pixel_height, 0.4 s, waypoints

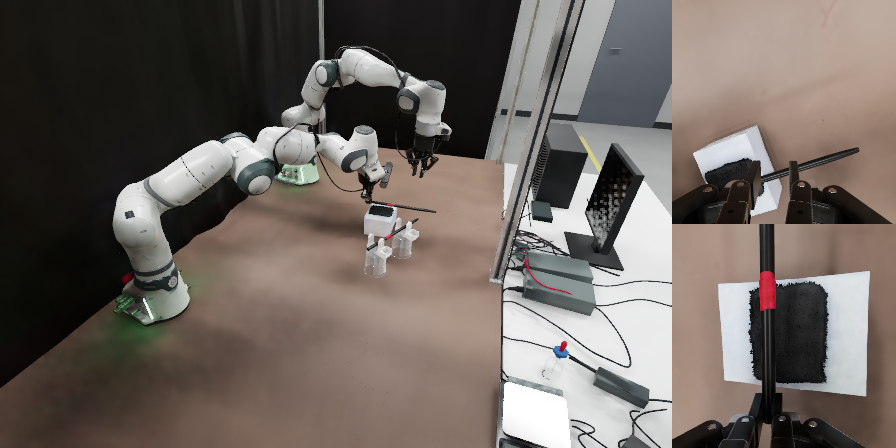R 138 728 1412, 10 95 30, -31 32 -90, 11. L 333 606 1407, -4 100 7, 76 8 -64, 27. Camera 854, 0 52 86, 100 0 0

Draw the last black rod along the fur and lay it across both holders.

R367202112500501501489 L418173248500500500499
